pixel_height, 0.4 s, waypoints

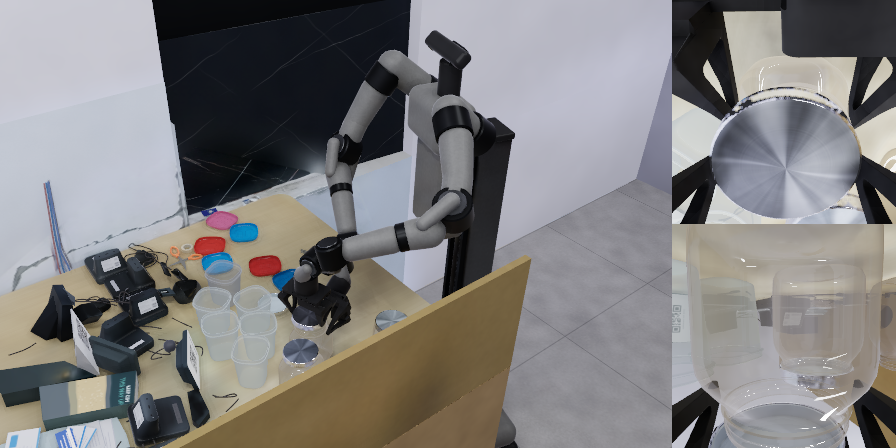R -53 1204 1317, -50 37 -79, 85 0 -53, 84. L -69 1163 1302, 1 100 5, 84 1 -54, 84. Camera 1302, 0 56 83, 100 0 0

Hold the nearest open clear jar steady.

R315324096500500500497 L309319129500499499489
